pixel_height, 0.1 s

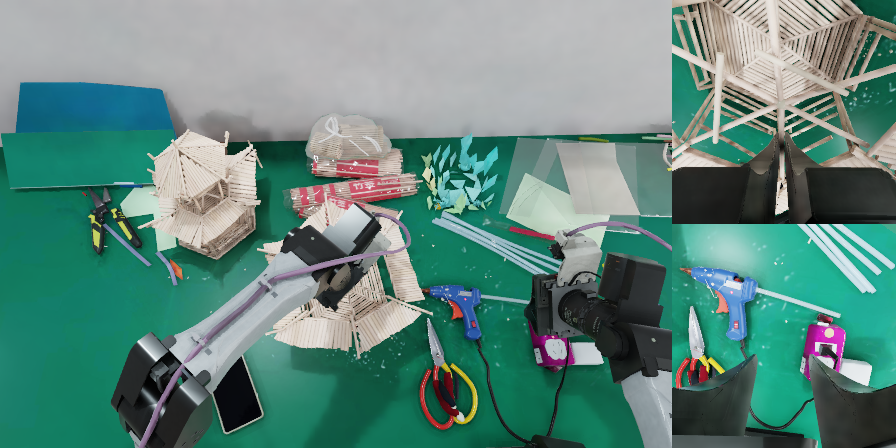R 370 738 198, -10 81 57, 99 1 16, 50. L -6 779 234, 16 97 19, 70 2 -71, 5. Camera 889, 1 90 44, 100 -1 0

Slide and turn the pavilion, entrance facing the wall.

R543309151500500500501 L328299119503488498495
